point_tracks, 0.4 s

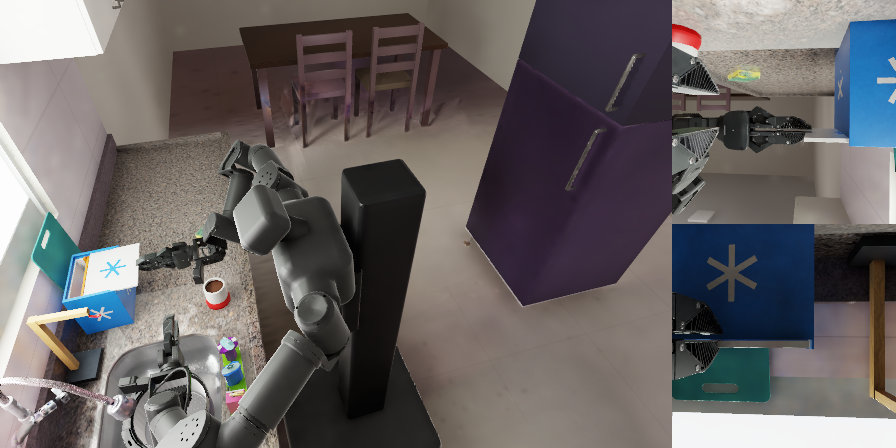R -641 129 1309, -95 21 -22, 0 -72 -69, 6. L -491 289 1199, -28 -66 70, 0 -73 -69, 32. Camera 1164, 0 -73 -69
0: (177.3, 255.1, 1.336)
1: (140.3, 266.2, 1.318)
2: (137.6, 260.9, 1.300)
10: (171.2, 356.8, 1.115)
11: (168.9, 316.1, 1.181)
12: (173.8, 325.9, 1.217)

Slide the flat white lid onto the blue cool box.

0: (173.2, 255.8, 1.333)
1: (135.7, 266.3, 1.313)
2: (133.6, 262.2, 1.299)
10: (171.2, 356.9, 1.115)
11: (168.9, 316.1, 1.181)
12: (173.8, 325.9, 1.217)
